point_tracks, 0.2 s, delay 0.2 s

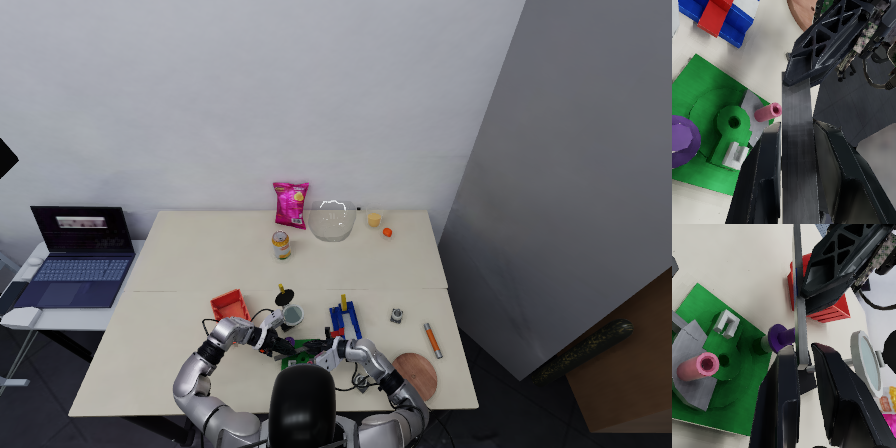R -84 358 966, -91 11 40, -19 -97 -17, 11. L -126 361 953, 84 44 31, 30 10 -95, 20. Camera 1089, 2 -65 -76
0: (344.9, 348.9, 0.918)
1: (308.1, 352.0, 0.969)
2: (305.9, 342.3, 0.963)
10: (253.6, 335.8, 0.916)
11: (293.3, 353.0, 0.934)
12: (290.9, 346.7, 0.972)

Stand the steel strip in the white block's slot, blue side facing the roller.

0: (344.6, 349.1, 0.919)
1: (307.4, 350.8, 0.968)
2: (305.9, 344.6, 0.964)
10: (253.5, 335.8, 0.916)
11: (293.7, 354.1, 0.927)
12: (290.6, 345.5, 0.978)
